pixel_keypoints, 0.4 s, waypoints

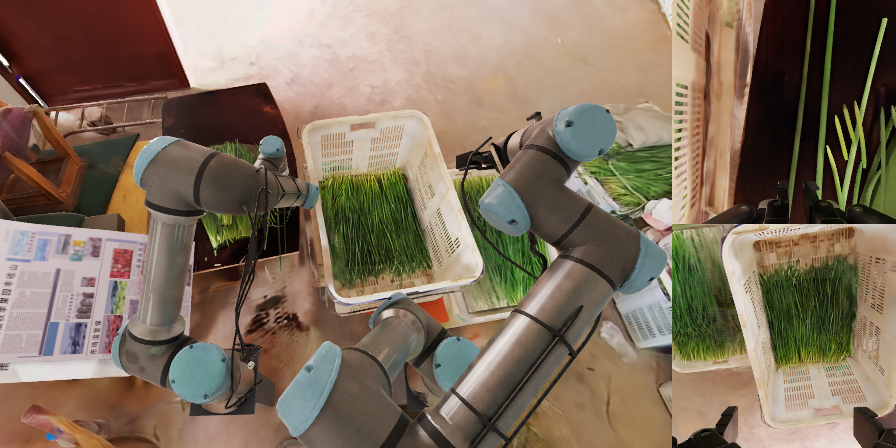R 311 -124 798, -6 -1 100, -100 1 -6, 88. L -198 -89 1391, -2 46 89, -98 16 -11, 15. Camera 1248, 2 -47 -88

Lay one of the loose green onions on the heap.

L445446536444473533453470533
